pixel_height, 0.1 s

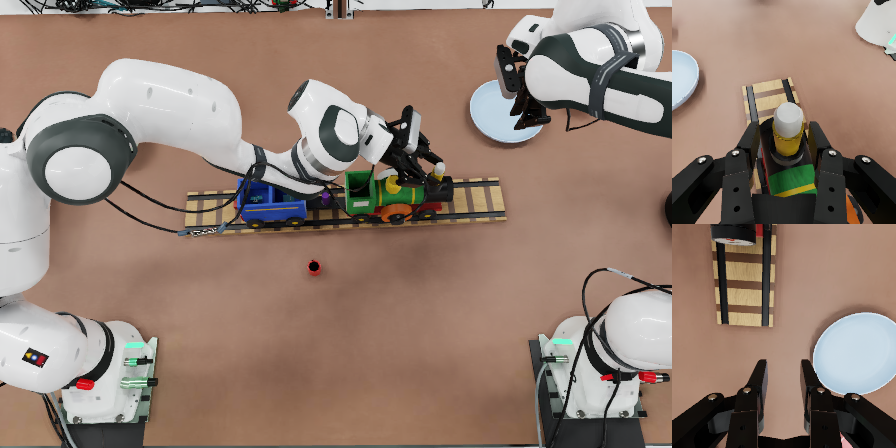R 373 792 542, 1 100 0, -11 0 99, 31. L 207 870 459, 81 57 -15, -19 1 -98, 48. Camera 1035, -1 93 36, 100 1 0

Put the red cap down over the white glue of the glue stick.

R519118243500500500501 L429170171499501501501
